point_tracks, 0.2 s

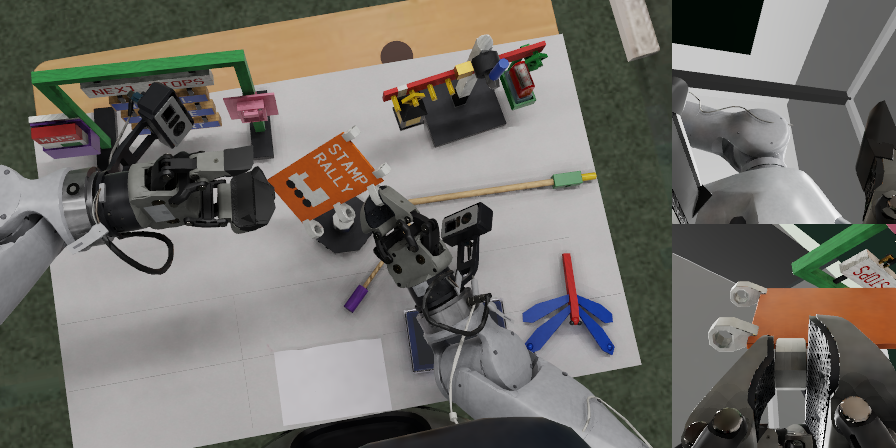R 53 -34 1005, -50 -87 -5, -63 32 71, 13. L -74 -43 778, 98 -16 -11, -17 -42 -89, 67. Camera 1186, 0 -17 -99
0: (429.6, 281.4, 1.011)
1: (389.7, 190.6, 0.994)
2: (371.5, 200.0, 1.017)
10: (133.2, 199.5, 0.791)
11: (243.8, 155.3, 0.740)
12: (267.4, 199.1, 0.817)

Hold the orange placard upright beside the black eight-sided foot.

0: (436.8, 271.7, 1.008)
1: (385.0, 188.3, 0.985)
2: (374.9, 193.6, 1.001)
10: (137.4, 207.3, 0.818)
11: (243.2, 158.1, 0.769)
12: (267.6, 211.4, 0.838)
